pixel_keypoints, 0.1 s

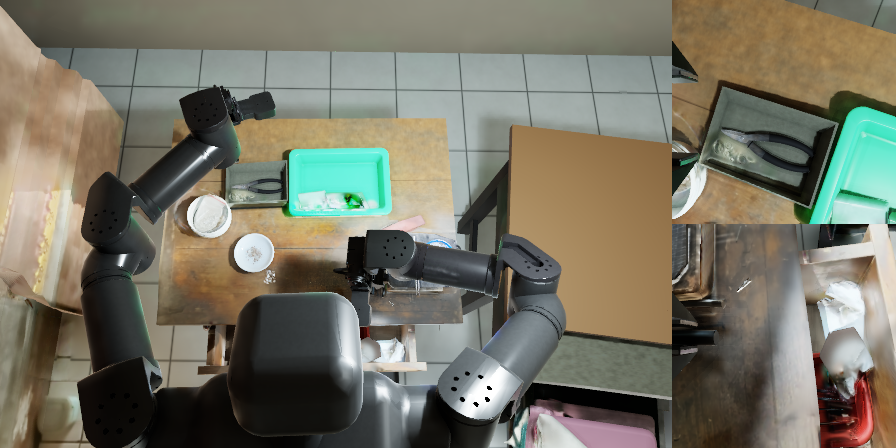R 90 145 1242, 20 32 93, -97 -4 22, 12. L -255 -173 1195, -1 30 96, 35 90 -27, 50. Camera 1259, 1 -30 -95

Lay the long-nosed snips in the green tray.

R530565477540583481533582478 L383356500399413499390371501
